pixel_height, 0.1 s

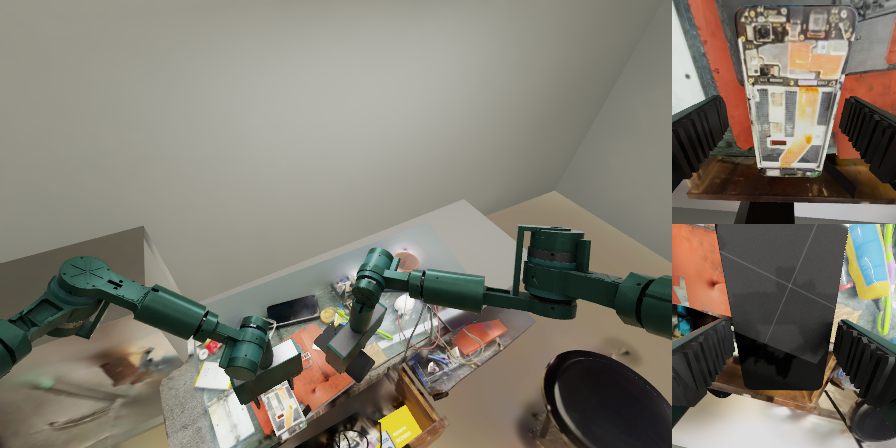R 35 768 359, -6 99 8, 66 -2 75, 69. L -154 839 298, 0 100 -3, 86 2 50, 79. Base. Camera 892, 0 68 74, 100 0 0

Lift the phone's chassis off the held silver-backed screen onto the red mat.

R347358122500500500489 L270392061500500500501 B500500500
